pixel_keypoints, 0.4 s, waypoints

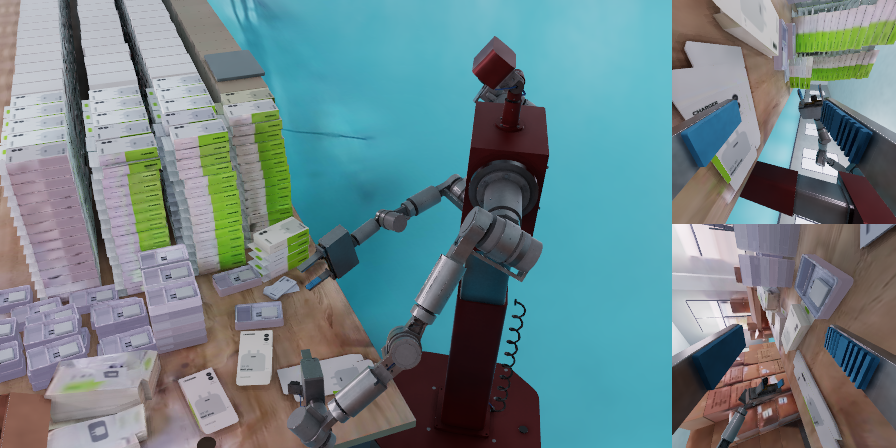R -84 153 1922, -76 58 -29, 25 68 69, 74. L -72 358 1653, -16 -31 94, -5 -95 -32, 74. Base. Head 0 54. Camera 1339, 0 -83 -56

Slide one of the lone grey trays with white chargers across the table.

R502543500466564500475594500 L477754500470690500472739500 B513515486 E500499
